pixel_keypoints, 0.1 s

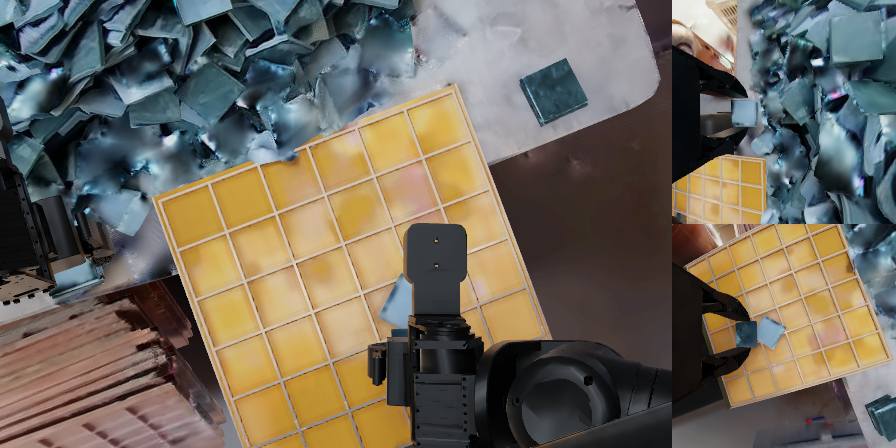R 78 127 996, -3 2 100, 100 -1 3, 48. L -256 38 979, 0 18 98, 94 -33 6, 53. Camera 1002, 0 -17 -99

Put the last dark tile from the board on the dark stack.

R596719500548697500612695500 L198529499273538499195580499
